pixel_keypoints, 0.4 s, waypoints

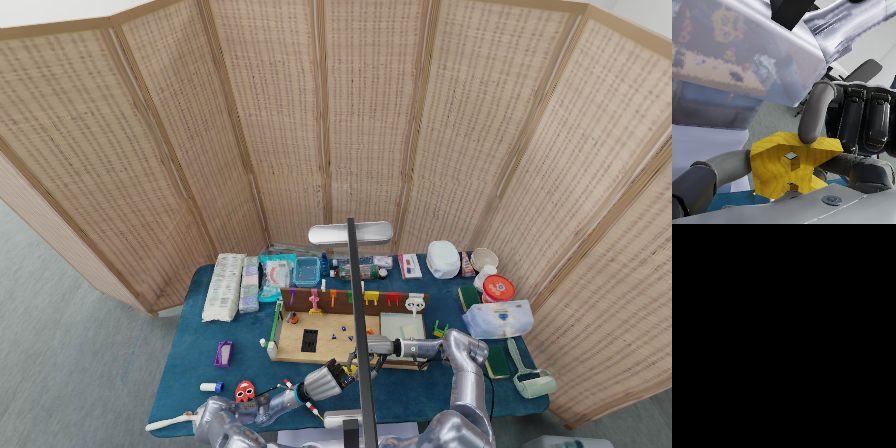R 66 452 971, -48 78 -41, -80 -58 -16, 47, tips -14 93 126, -23 137 135, -28 81 85, -45 82 78, -63 85 73. L 45 447 973, 83 -7 55, 47 -45 -76, 62, tips -2 83 132, 13 139 149, 16 84 79, 34 90 74, 51 88 66. Camera 1252, -2 -69 -73

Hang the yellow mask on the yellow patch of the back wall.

R540665505532728506513709505t500501498i500500500 L481741498518720515512722480
